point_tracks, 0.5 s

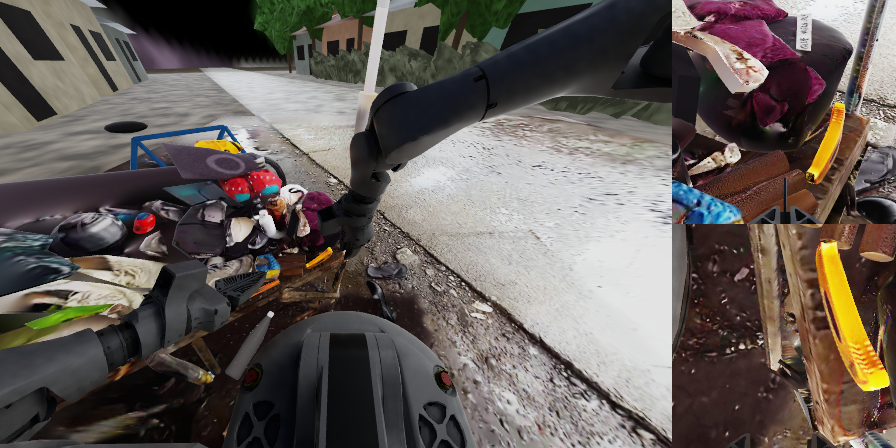R 29 87 576, -12 61 78, -33 -77 55, 24. L -192 134 481, 43 -12 89, 87 33 -38, 1. Base. Camera 967, 0 -75 -66
0: (352.9, 229.1, 0.482)
1: (348.2, 258.5, 0.564)
2: (343.0, 246.3, 0.588)
10: (213.5, 298.8, 0.374)
11: (264.0, 278.3, 0.477)
12: (258.2, 274.8, 0.485)
base: (0.000, 0.000, 0.000)

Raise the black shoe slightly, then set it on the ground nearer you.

0: (379.5, 238.3, 0.473)
1: (369.1, 271.6, 0.547)
2: (366.4, 245.9, 0.595)
10: (213.6, 299.0, 0.374)
11: (263.9, 278.3, 0.477)
12: (258.3, 274.9, 0.485)
